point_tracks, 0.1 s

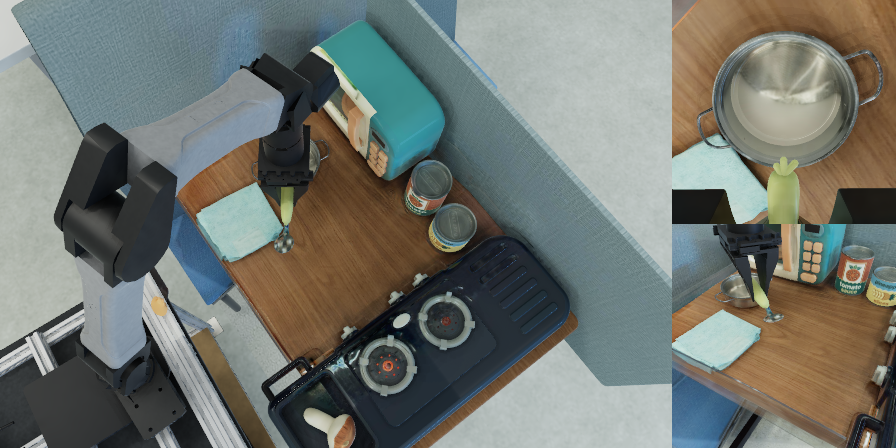R -78 -37 879, -3 34 94, 100 2 3, 18. Camera 889, 0 -30 -95
0: (281.8, 167.5, 0.766)
1: (274.4, 200.1, 0.878)
2: (298.5, 200.6, 0.879)

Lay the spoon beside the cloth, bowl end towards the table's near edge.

0: (280.9, 184.5, 0.751)
1: (280.9, 211.5, 0.866)
2: (293.5, 214.8, 0.865)
